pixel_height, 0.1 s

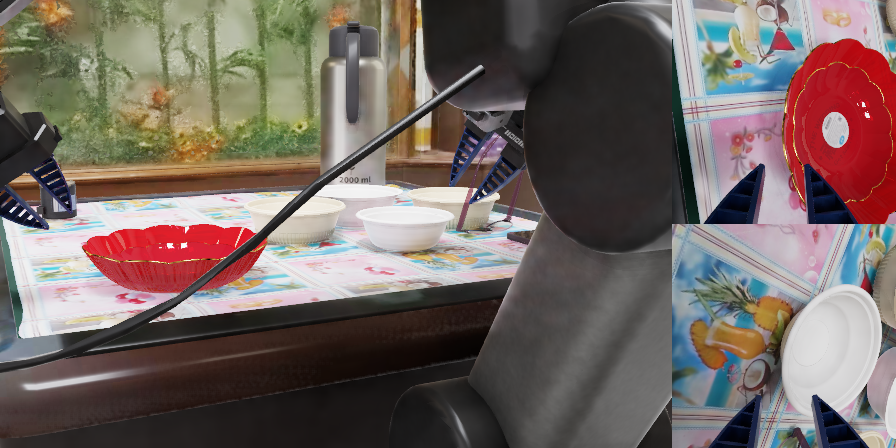R 172 131 991, -47 84 28, -64 -54 54, 32. L -293 133 787, 33 71 63, 81 -55 20, 25. Camera 222, 0 18 98, 100 0 0

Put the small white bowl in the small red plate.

R459199074500500500501 L052213089500500500501
